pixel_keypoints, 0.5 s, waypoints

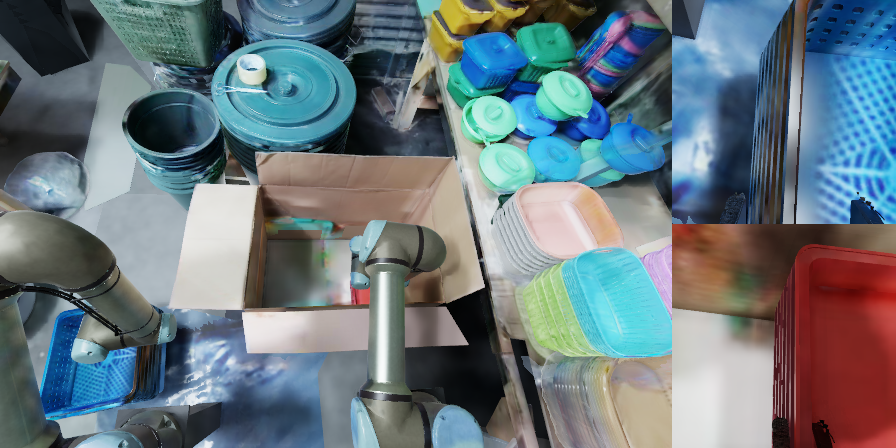R 182 244 1482, 31 53 79, 8 81 -58, 13. L -672 378 1060, -20 65 73, -94 8 -33, 55. Camera 1574, 13 -42 -90

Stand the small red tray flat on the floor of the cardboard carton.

R533563501539577498540582503 L292650521290675520313669517
